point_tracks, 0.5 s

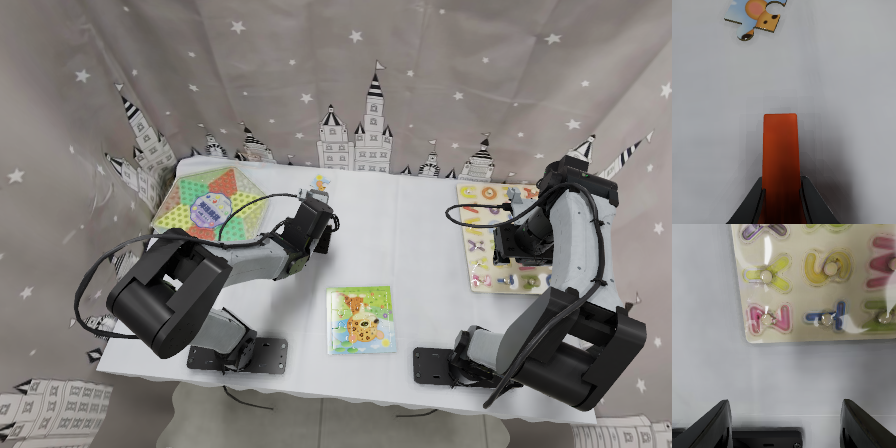R 344 71 747, 0 47 88, 100 5 -3, 54. L -53 3 898, 12 -26 96, 98 19 -7, 16. Camera 827, 0 -47 -88
0: (539.3, 232.2, 0.641)
1: (491.7, 258.9, 0.748)
2: (529.8, 260.8, 0.746)
10: (303.3, 240.8, 0.783)
11: (321.0, 226.8, 0.897)
12: (306.4, 224.0, 0.900)

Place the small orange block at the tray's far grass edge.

0: (539.3, 232.2, 0.641)
1: (491.5, 258.9, 0.748)
2: (530.1, 260.8, 0.745)
10: (309.3, 265.0, 0.744)
11: (354.4, 273.1, 0.818)
12: (350.0, 261.2, 0.832)
